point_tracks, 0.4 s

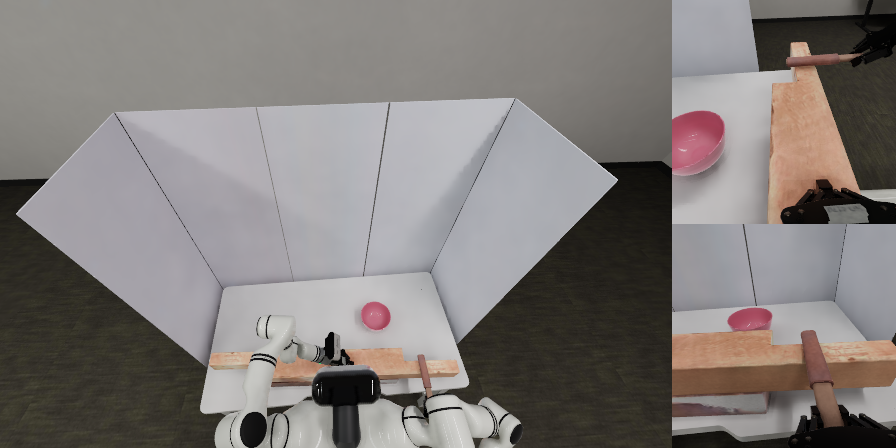R 367 684 1081, -3 -19 98, 100 -1 2, 24. L 63 585 1170, 71 45 55, 3 75 -66, 0. Camera 1421, 1 -66 -75
0: (443.0, 428.6, 0.964)
1: (425.0, 400.5, 1.081)
2: (436.2, 400.3, 1.082)
10: (330.5, 357.9, 1.105)
11: (351.1, 365.9, 1.164)
12: (350.8, 360.8, 1.177)

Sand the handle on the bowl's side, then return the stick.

0: (451.3, 428.3, 0.964)
1: (435.4, 400.3, 1.081)
2: (440.5, 400.1, 1.082)
10: (330.1, 358.0, 1.106)
11: (350.6, 366.1, 1.165)
12: (350.3, 361.0, 1.178)
